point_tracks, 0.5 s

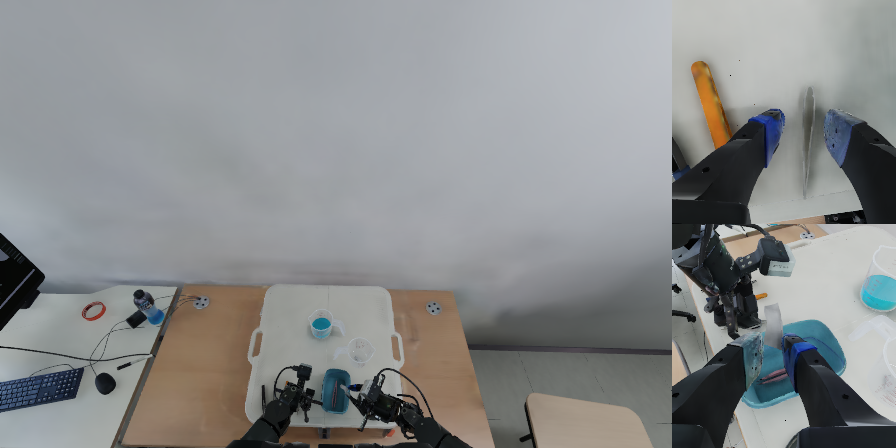R 38 506 995, -83 -11 54, 48 -63 61, 11. L -118 590 1131, 5 41 91, 96 22 -16, 26. Camera 1238, 3 -70 -72
0: (384.5, 406.9, 0.930)
1: (346.0, 395.6, 0.985)
2: (350.7, 385.9, 1.004)
10: (296.2, 397.4, 1.022)
11: (308.3, 397.1, 1.127)
12: (295.6, 393.1, 1.134)

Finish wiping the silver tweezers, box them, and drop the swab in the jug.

0: (384.5, 406.9, 0.930)
1: (346.9, 393.8, 0.989)
2: (349.9, 387.6, 1.001)
10: (296.8, 397.0, 1.023)
11: (305.2, 395.6, 1.131)
12: (299.7, 393.9, 1.134)
